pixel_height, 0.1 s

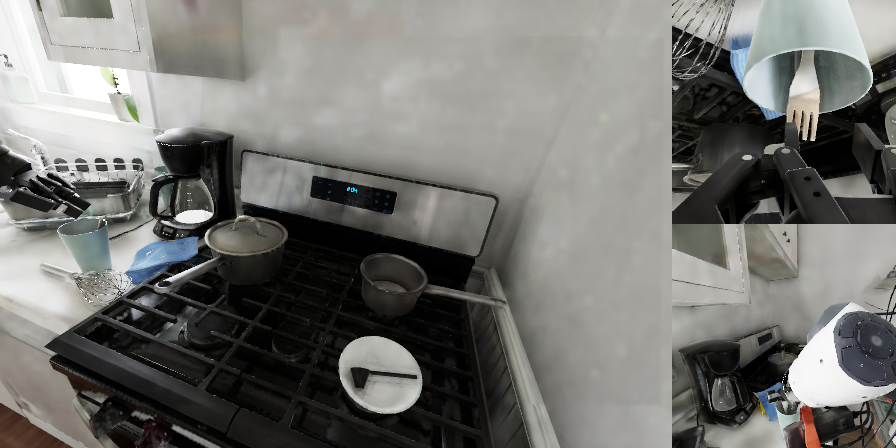R -569 312 583, 67 70 24, -34 0 94, 41. Camera 480, 5 44 90, 99 -11 0

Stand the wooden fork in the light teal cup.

R064187223499500498540
